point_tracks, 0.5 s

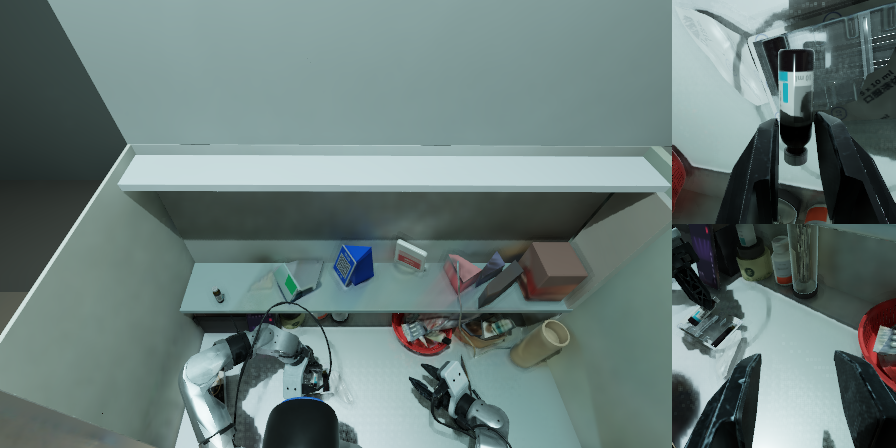R 189 342 764, -63 -25 73, 76 -40 52, 39. L -58 383 878, 33 63 70, -93 9 36, 17. Camera 990, 1 -65 -76
0: (467.1, 408.1, 0.676)
1: (410.5, 381.9, 0.749)
2: (426.7, 365.7, 0.779)
10: (294.7, 353.6, 0.794)
11: (307.6, 369.4, 0.885)
12: (320.3, 370.3, 0.872)

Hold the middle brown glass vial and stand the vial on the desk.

0: (437.1, 378.8, 0.743)
1: (382.0, 376.9, 0.778)
2: (389.8, 358.4, 0.824)
10: (284.3, 360.2, 0.782)
11: (312.1, 367.6, 0.871)
12: (318.4, 370.8, 0.856)
